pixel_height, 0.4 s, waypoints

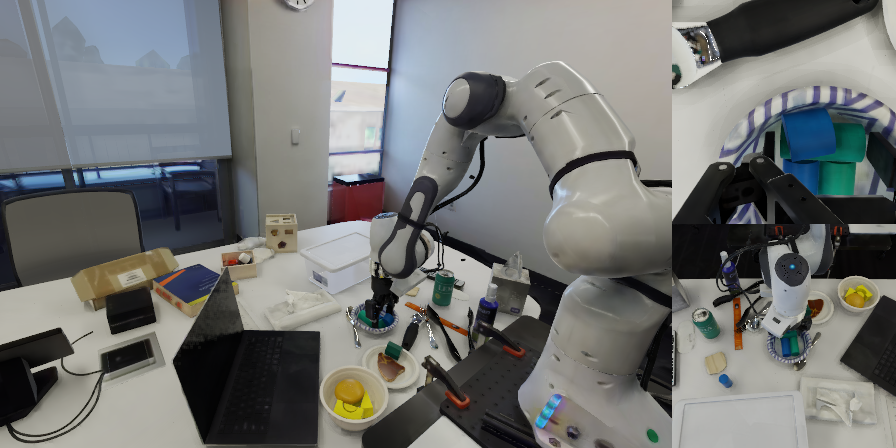R 167 641 838, 6 100 -6, -70 0 -72, 70. Camera 673, 1 36 93, 100 -3 0

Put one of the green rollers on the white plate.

R383321032500501501456
